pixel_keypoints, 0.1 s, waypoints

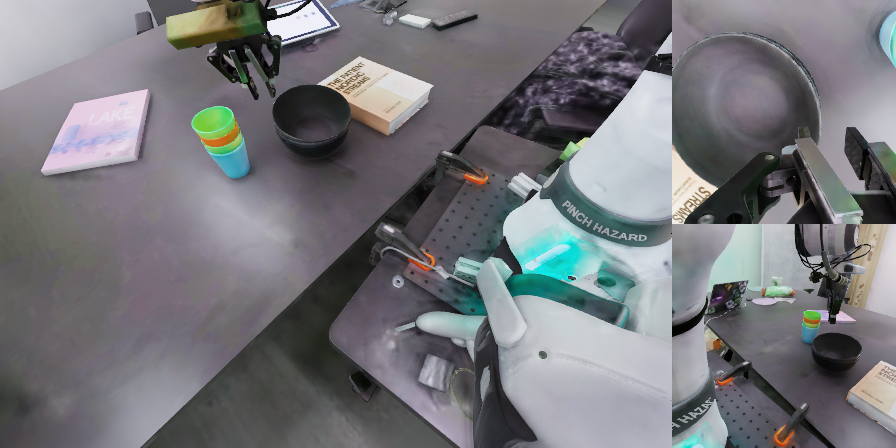R -145 -265 561, 18 47 86, -98 8 16, 32. Camera 472, -5 -54 -84

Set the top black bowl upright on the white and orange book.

R397201501438295503417301502
